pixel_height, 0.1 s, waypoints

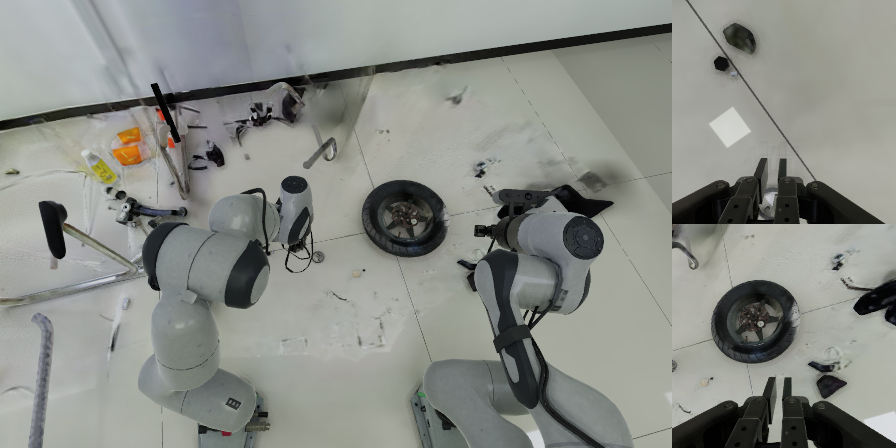R 398 861 457, -1 87 49, 100 3 -3, 10. L -90 1213 584, 0 100 -1, 36 1 93, 14. Camera 1256, 2 88 48, 100 -2 0

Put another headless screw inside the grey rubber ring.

R489231396501500499499 L286243045501481500501
